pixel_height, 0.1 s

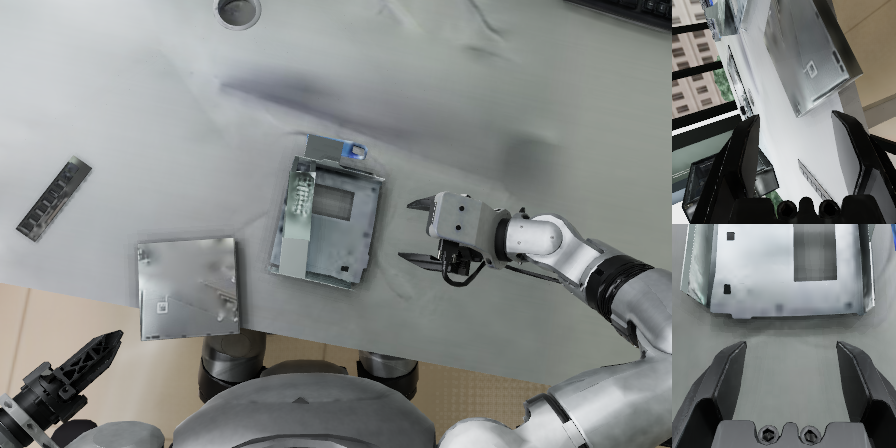R 144 655 74, -73 67 15, 21 2 98, 59. L -215 654 -63, 62 45 64, -32 89 -31, 47. Camera 718, 7 99 12, 100 -7 0

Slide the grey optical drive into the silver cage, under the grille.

R411231063500500500501 L112360060501499497499
